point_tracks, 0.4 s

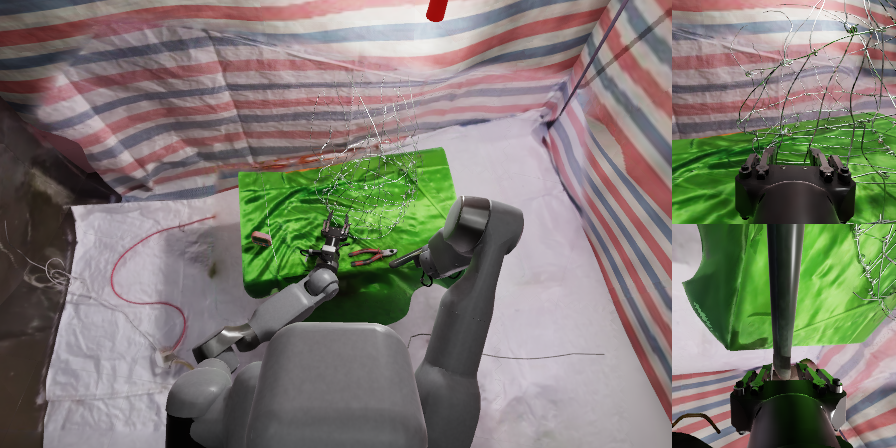R 412 31 1248, 47 -23 85, -43 -90 0, 35. L 14 -42 1308, 19 -77 61, 98 19 -8, 47. Camera 1264, 0 -38 -92
0: (449.8, 242.8, 1.145)
1: (460.5, 240.5, 1.248)
2: (453.5, 225.9, 1.248)
10: (333.2, 239.1, 1.235)
11: (349.1, 214.0, 1.305)
12: (330.7, 210.5, 1.311)

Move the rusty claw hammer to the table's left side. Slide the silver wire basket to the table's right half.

0: (449.8, 242.7, 1.146)
1: (458.3, 235.8, 1.248)
2: (455.7, 230.5, 1.248)
10: (347.8, 235.0, 1.240)
11: (359.2, 209.9, 1.311)
12: (352.8, 208.2, 1.313)
